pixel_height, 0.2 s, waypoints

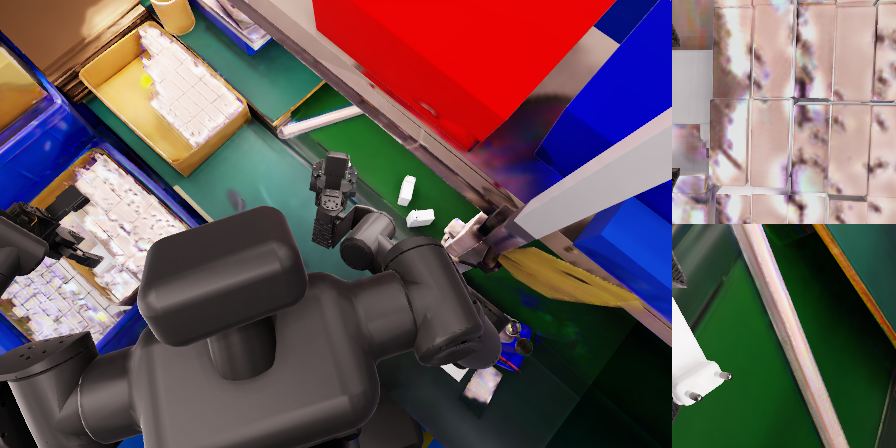R 5 969 400, 5 64 77, 99 8 -13, 63. L -612 1009 191, 7 100 -1, 76 -6 -65, 75. Camera 1056, 0 97 25, 100 0 0

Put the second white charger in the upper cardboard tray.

R321172086517483505484 L109236073501498486513
